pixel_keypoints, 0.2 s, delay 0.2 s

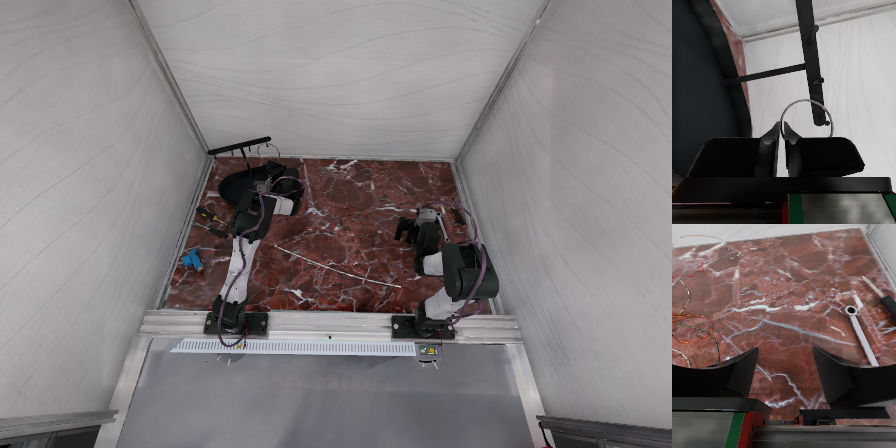R 288 12 1075, 1 -61 79, 100 6 3, 89. L -270 -239 1121, -80 -53 27, 14 -62 -77, 4. Camera 960, 2 -52 -85

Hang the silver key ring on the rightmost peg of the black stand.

R581536500 L456432510433409513433412505
